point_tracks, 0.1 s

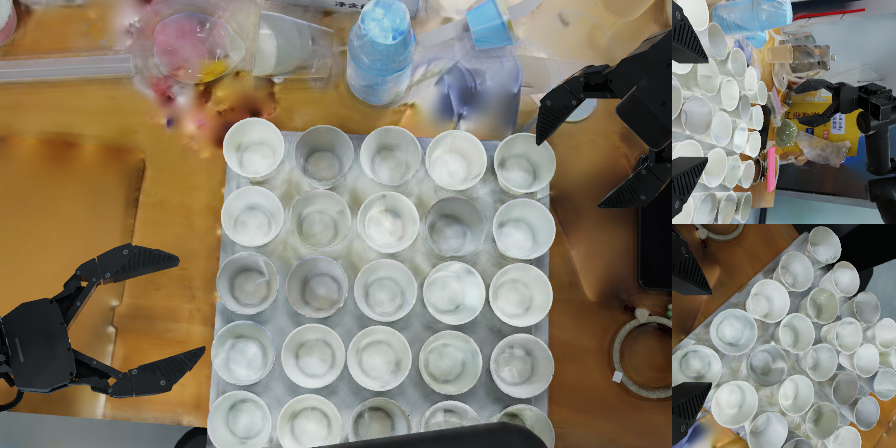R 237 -54 930, -35 47 81, -68 -72 13, 81. L -138 78 904, 92 -25 29, 31 93 -17, 85. Camera 1060, 0 -18 -98
0: (648.8, 99.4, 0.833)
1: (610.8, 206.2, 0.923)
2: (538.4, 133.3, 0.936)
10: (68.5, 340.2, 0.869)
11: (208.7, 356.6, 0.895)
12: (178.0, 253.4, 0.913)

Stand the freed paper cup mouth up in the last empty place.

0: (670.7, 102.7, 0.827)
1: (630.6, 210.2, 0.917)
2: (556.8, 136.0, 0.931)
10: (48.6, 342.7, 0.867)
11: (189.9, 359.4, 0.892)
12: (159.1, 255.2, 0.911)
